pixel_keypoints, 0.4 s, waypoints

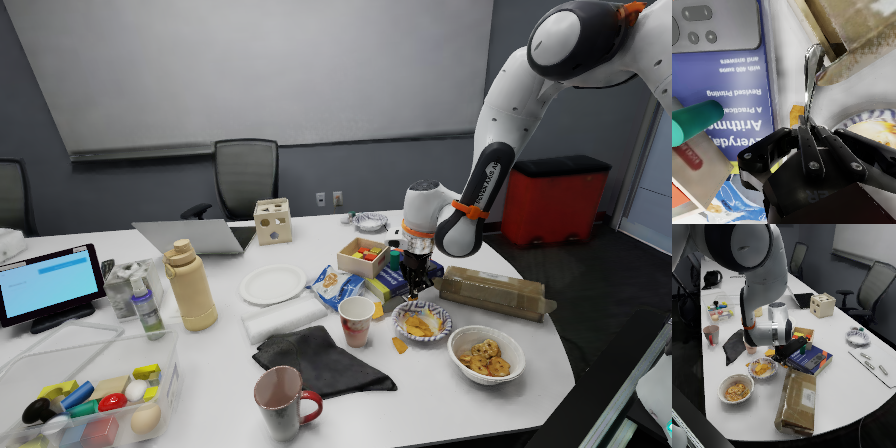R 227 201 953, 5 86 52, 41 45 -79, 7. Camera 630, -7 -90 -42

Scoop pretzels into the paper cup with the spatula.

R579555500572601498577606506
